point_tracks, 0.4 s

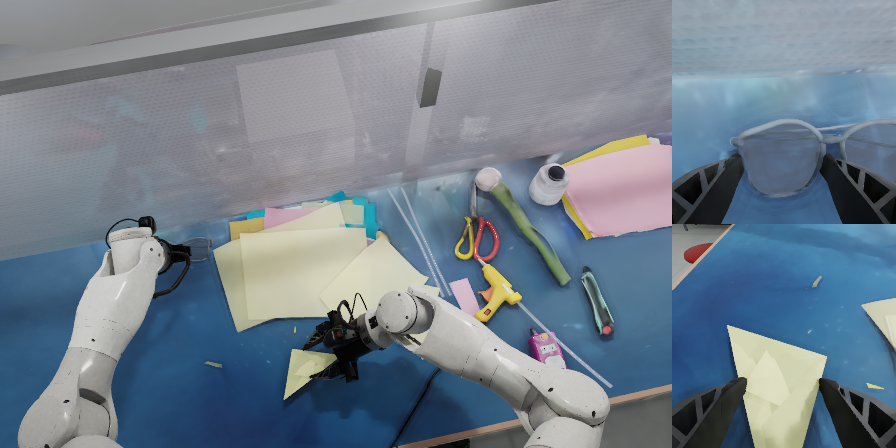R -48 289 1165, -75 49 46, -27 -85 46, 59. L -388 77 1271, -5 5 100, 99 -15 6, 55. Camera 1200, -2 -46 -89
0: (356.9, 339.9, 1.110)
1: (317.9, 380.7, 1.147)
2: (308.3, 344.5, 1.183)
10: (150.8, 258.3, 1.152)
11: (182.0, 255.3, 1.274)
12: (148.9, 260.4, 1.269)

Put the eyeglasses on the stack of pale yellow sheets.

0: (395.3, 316.4, 1.106)
1: (345.1, 336.3, 1.165)
2: (351.7, 302.5, 1.198)
10: (191.3, 253.4, 1.125)
11: (219.7, 251.0, 1.246)
12: (187.7, 254.5, 1.244)
